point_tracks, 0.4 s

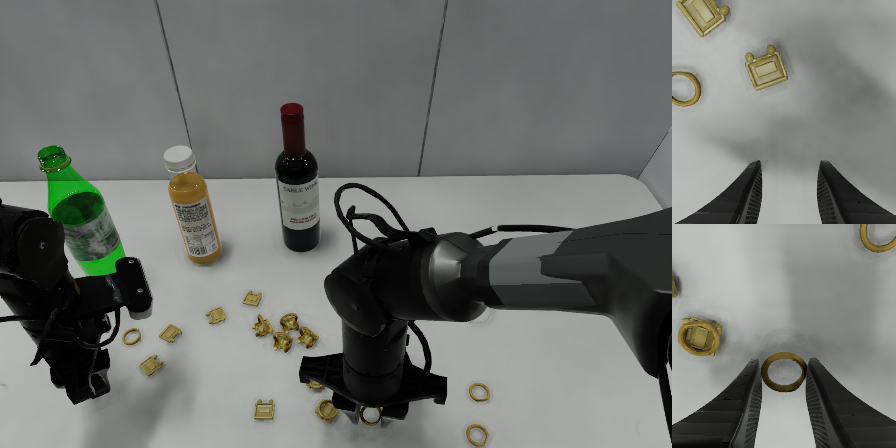R 39 205 535, 3 73 68, 98 11 -16, 24. L -276 172 561, 0 73 68, 48 60 -64, 30. Camera 561, 0 -72 -69
0: (374.3, 350.7, 0.453)
1: (351.5, 407.9, 0.538)
2: (391.2, 414.7, 0.531)
10: (54.8, 309.4, 0.479)
11: (98.9, 391.7, 0.544)
12: (91.8, 356.9, 0.577)

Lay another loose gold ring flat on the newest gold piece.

0: (254.1, 329.8, 0.467)
1: (251.7, 387.2, 0.553)
2: (284.0, 395.3, 0.546)
10: (54.8, 309.5, 0.479)
11: (98.9, 391.7, 0.545)
12: (91.8, 357.1, 0.577)
